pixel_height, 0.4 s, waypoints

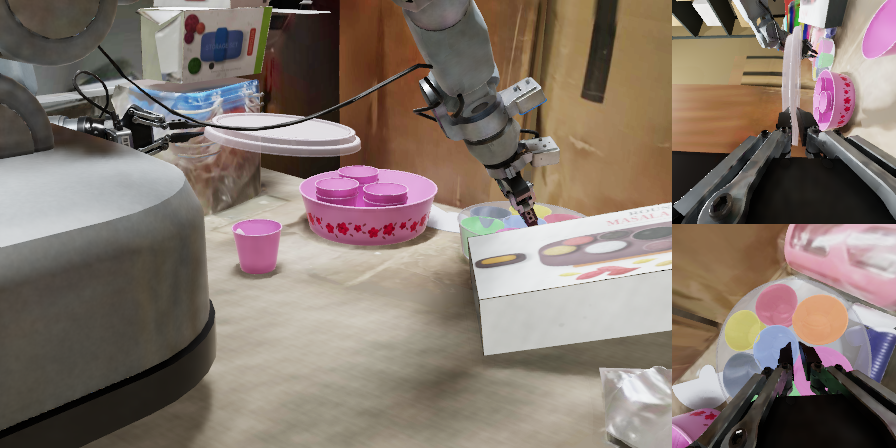R 317 390 1109, 47 84 26, 15 22 -96, 12. L -219 244 1171, 99 -5 11, 5 100 0, 9. Camera 451, 0 33 94, 100 0 0

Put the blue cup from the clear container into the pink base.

R533229057500501501502 L202129207500500500491
